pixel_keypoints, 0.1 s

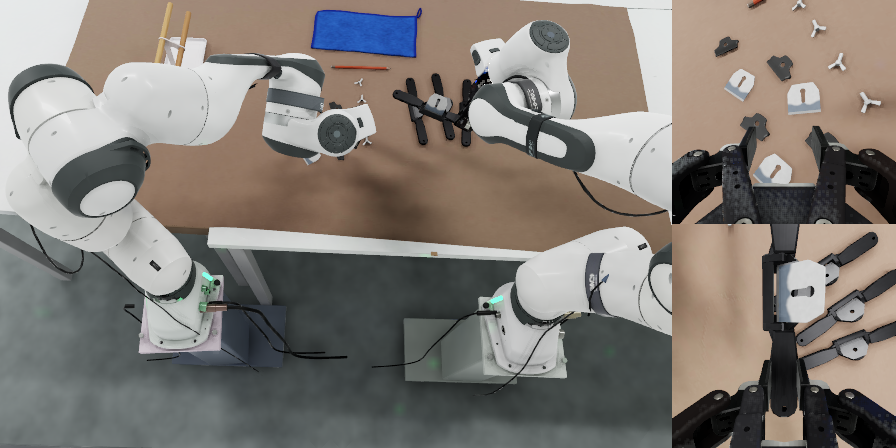R 290 -242 1141, -18 19 97, 45 -86 25, 24. L -16 -229 1207, -5 -21 98, 90 42 14, 53. Camera 1114, 1 -37 -93

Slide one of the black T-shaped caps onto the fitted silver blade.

R649309500623349503626339498 L486364506498371506469348502
